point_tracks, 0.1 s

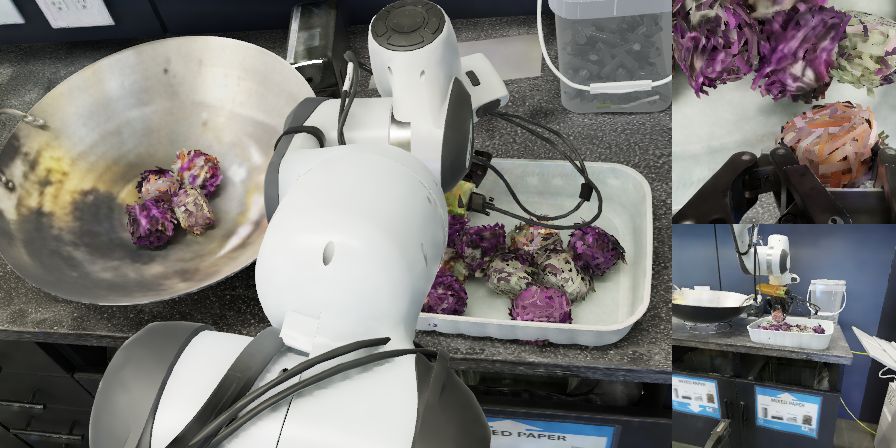R 139 -57 1033, 21 37 90, -91 -27 32, 48. Camera 873, -21 -59 -78
0: (432.0, 137.8, 0.925)
1: (466.0, 187.4, 1.022)
2: (416.9, 174.5, 1.044)

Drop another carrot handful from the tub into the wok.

0: (409.7, 101.9, 0.844)
1: (431.8, 156.6, 0.948)
2: (410.1, 150.8, 0.957)
